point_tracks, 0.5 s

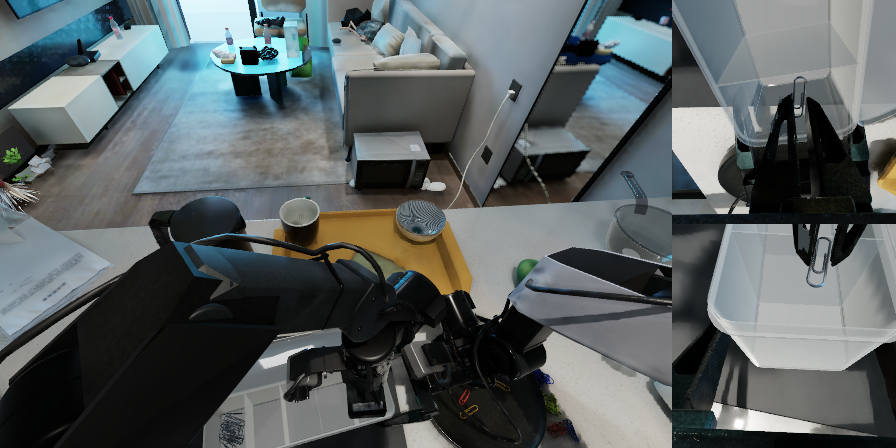R 67 272 484, -91 40 13, -22 -73 65, 78. L 41 244 451, 6 67 74, -6 -74 67, 7. Camera 573, 0 -68 -74
0: (448.1, 366.8, 0.468)
1: (387.3, 427.0, 0.452)
2: (368.3, 360.4, 0.516)
10: (363.9, 359.1, 0.362)
11: (362.1, 376.2, 0.460)
12: (364.2, 395.7, 0.442)

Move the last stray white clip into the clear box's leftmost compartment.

0: (448.2, 366.8, 0.468)
1: (385.7, 420.8, 0.457)
2: (369.8, 365.2, 0.511)
10: (257.2, 381.4, 0.316)
11: (276.7, 398.0, 0.412)
12: (277.2, 414.7, 0.399)
